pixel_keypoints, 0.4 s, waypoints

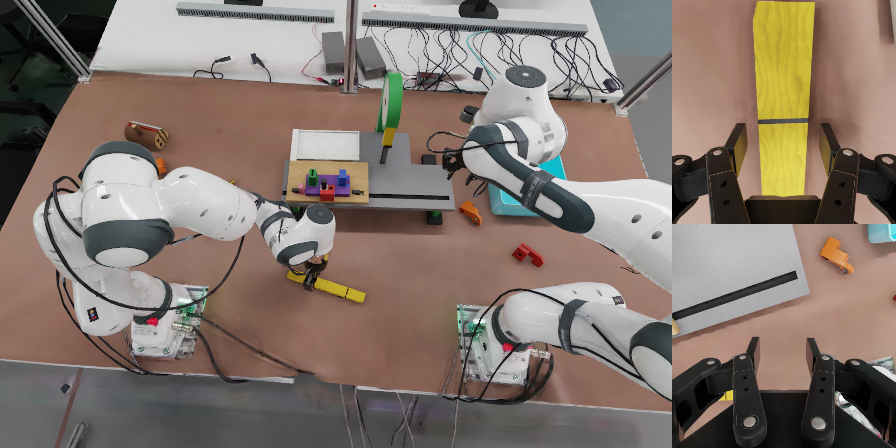R 335 -124 913, 0 40 91, 94 31 -13, 45. L -73 187 1117, -9 60 79, 31 -74 60, 58. Camera 1113, 1 -41 -91

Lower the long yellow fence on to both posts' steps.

R639393500612427499632437500 L480557500482571498475598503
